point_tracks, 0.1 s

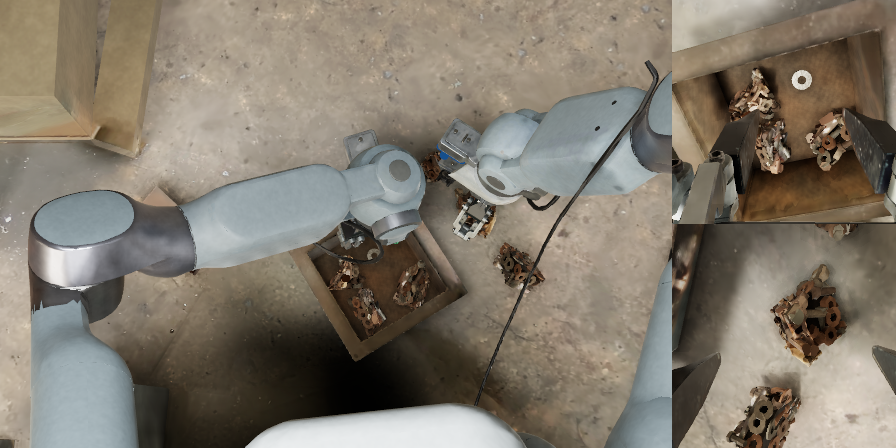R 218 -24 1396, 0 22 98, 56 -81 18, 96. L 53 20 1355, -1 22 98, 95 -30 8, 55. Camera 1450, 0 -21 -98
0: (491.7, 188.5, 1.279)
1: (458.3, 239.3, 1.386)
2: (499.0, 178.3, 1.406)
10: (376.0, 219.5, 1.237)
11: (395.4, 230.1, 1.357)
12: (347.7, 245.0, 1.352)

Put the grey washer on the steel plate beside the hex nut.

0: (491.8, 188.4, 1.279)
1: (458.2, 239.2, 1.386)
2: (499.1, 178.0, 1.406)
10: (380.7, 223.7, 1.241)
11: (400.4, 233.9, 1.361)
12: (352.8, 250.1, 1.355)
